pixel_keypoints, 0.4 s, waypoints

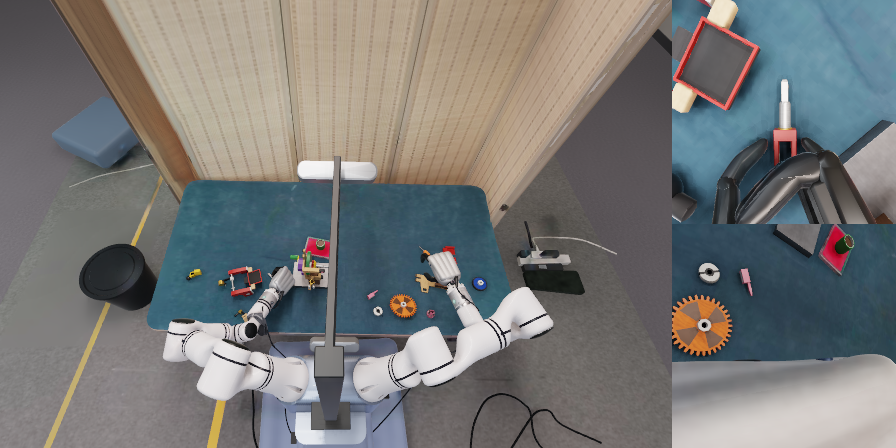R 309 153 1203, -58 19 79, -22 -97 7, 35, tips -26 93 124, -43 121 147, -35 73 84, -48 74 69, -61 80 56. L -231 234 1374, -16 42 89, 70 -59 40, 34, tips 28 90 117, 53 122 138, 44 73 82, 57 75 69, 70 80 55. Camera 1303, 1 -54 -84

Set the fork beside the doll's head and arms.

R617561500590579500586552501t501501498i500499500 L439567480448575482434592478t500501499i500500500
